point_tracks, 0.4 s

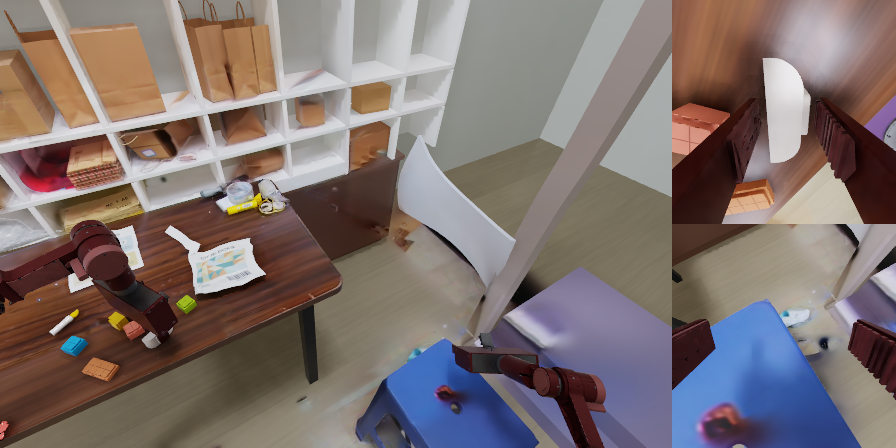R 379 349 887, -4 19 98, 100 4 3, 92. L -402 244 718, 0 76 65, 88 31 -37, 36. Base. Camera 692, 1 -75 -66
0: (495.7, 360.0, 0.769)
1: (453.0, 349.3, 0.885)
2: (492.8, 350.6, 0.888)
10: (134.9, 300.2, 0.640)
11: (165.4, 338.0, 0.708)
12: (148.7, 327.1, 0.729)
base: (0.000, 0.000, 0.000)

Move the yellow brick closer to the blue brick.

0: (495.7, 360.1, 0.769)
1: (452.9, 349.3, 0.885)
2: (492.8, 350.6, 0.888)
10: (130.8, 294.7, 0.627)
11: (163.4, 332.2, 0.698)
12: (143.9, 324.3, 0.713)
base: (0.000, 0.000, 0.001)
